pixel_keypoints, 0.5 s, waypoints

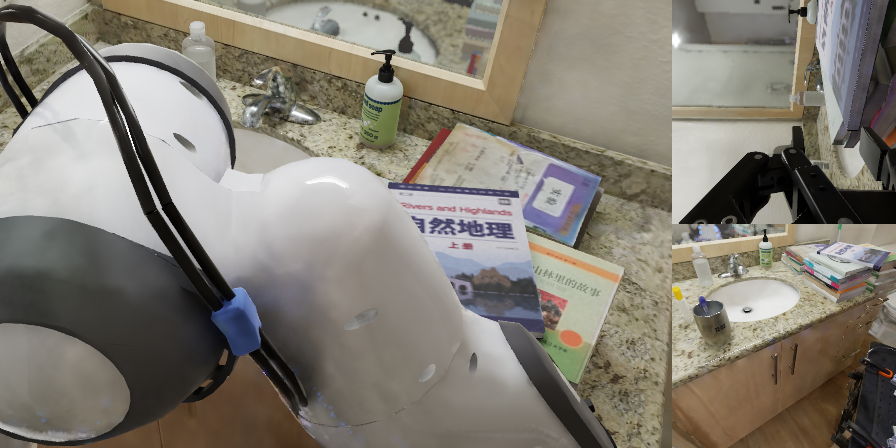R 88 130 809, -21 -65 73, -5 75 65, 46. Camera 813, 8 -72 -68

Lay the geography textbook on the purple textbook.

R596792567572633561566684556
